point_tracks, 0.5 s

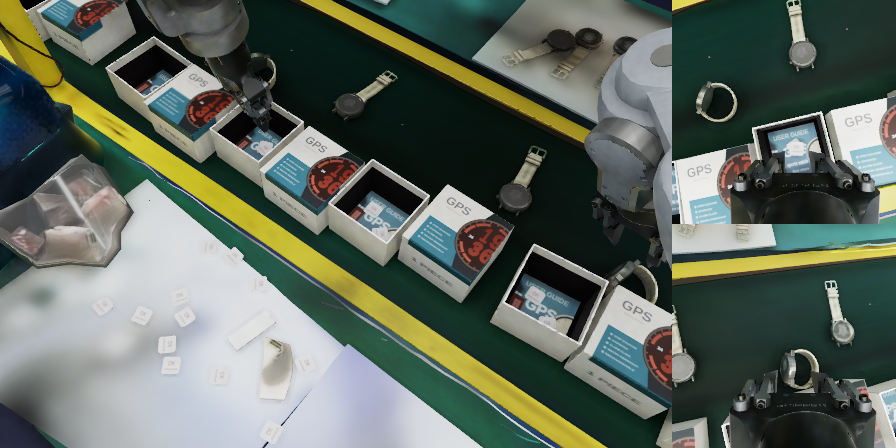R 342 30 640, 37 40 84, 63 56 -54, 41. L -106 -144 766, 13 36 92, 61 70 -36, 30. Camera 646, 0 -52 -86
0: (643.6, 205.0, 0.539)
1: (610.4, 234.8, 0.656)
2: (659.0, 265.7, 0.623)
10: (232.7, 64.4, 0.655)
11: (268.9, 130.8, 0.757)
12: (248.6, 107.9, 0.775)

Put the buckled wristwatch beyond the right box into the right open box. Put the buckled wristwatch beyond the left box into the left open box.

0: (649.1, 201.0, 0.539)
1: (613.0, 234.9, 0.656)
2: (660.7, 265.7, 0.623)
10: (227.3, -0.8, 0.685)
11: (255.4, 70.3, 0.791)
12: (240.7, 44.2, 0.806)
